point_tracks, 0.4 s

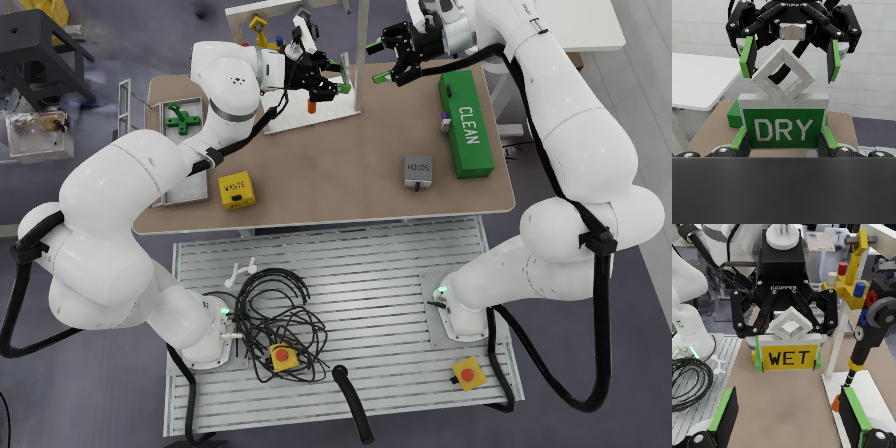R 82 -369 899, -92 27 29, -16 -93 34, 85. L 18 -350 927, 91 -6 41, 22 91 -35, 62. Camera 1127, -1 -34 -94
0: (422.0, 45.0, 0.864)
1: (375.7, 83.8, 0.881)
2: (367.0, 48.2, 0.916)
10: (296.1, 73.2, 0.877)
11: (347.5, 91.7, 0.912)
12: (339.9, 65.2, 0.941)

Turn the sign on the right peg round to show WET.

0: (416.3, 45.7, 0.863)
1: (370.0, 84.3, 0.880)
2: (361.5, 48.7, 0.915)
10: (294.2, 73.6, 0.882)
11: (344.0, 86.2, 0.921)
12: (340.8, 72.2, 0.935)
